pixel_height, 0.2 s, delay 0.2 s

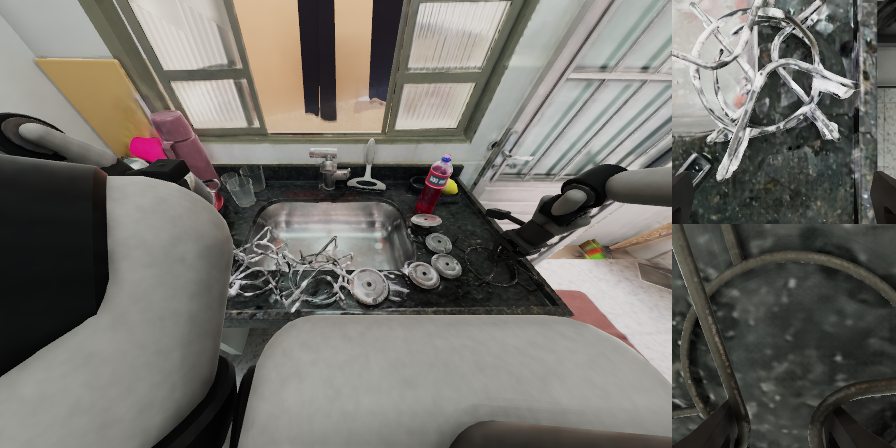R 461 446 300, -23 97 -1, 92 22 33, 41. L -297 271 256, 43 90 -1, 0 0 -100, 80. Base. Camera 488, 1 72 69, 100 -1 0

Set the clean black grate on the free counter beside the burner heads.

R497258040500500500521 L185225217500500500499 B500500500
